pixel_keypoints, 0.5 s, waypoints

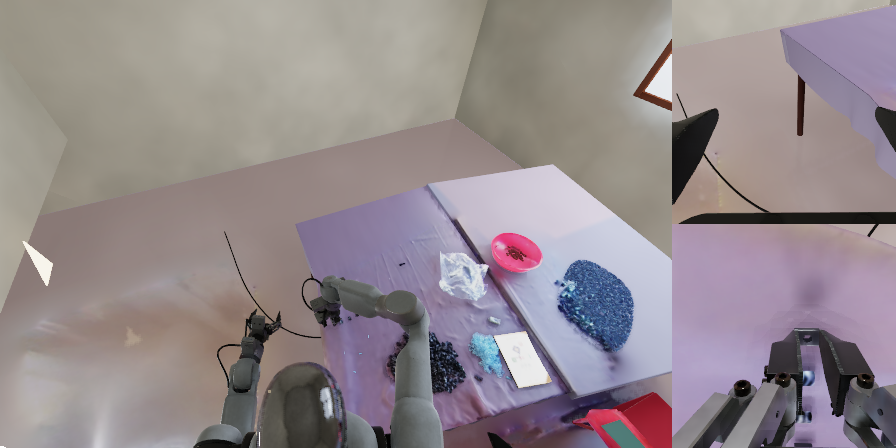R -10 453 1395, 2 68 73, -41 -66 63, 15. L -283 360 1282, 9 -50 86, 100 7 -7, 98. Camera 1348, -2 -68 -73

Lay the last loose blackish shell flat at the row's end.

R497630505498652508497646501
